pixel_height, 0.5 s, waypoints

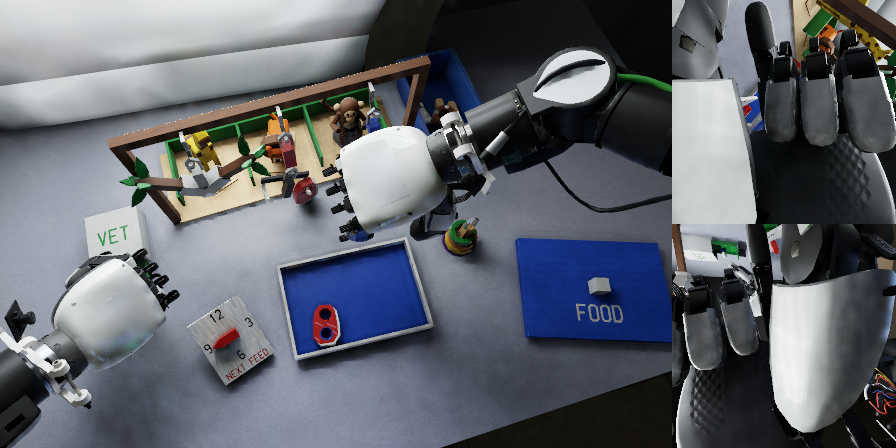R 64 522 200, 1 97 -26, 100 1 6, 42, tips 22 108 81, 26 43 89, 23 74 8, 41 72 -2, 58 70 -13. L -274 578 137, -10 98 19, 75 -5 66, 24, tips 35 -97 69, 36 -52 76, 15 -76 6, 30 -74 -6, 46 -72 -18. Camera 636, 0 93 37, 100 0 0

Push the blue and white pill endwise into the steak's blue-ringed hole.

R390231113500500500499t500500500 L108277060480465486491t500503499i500499499r500500500
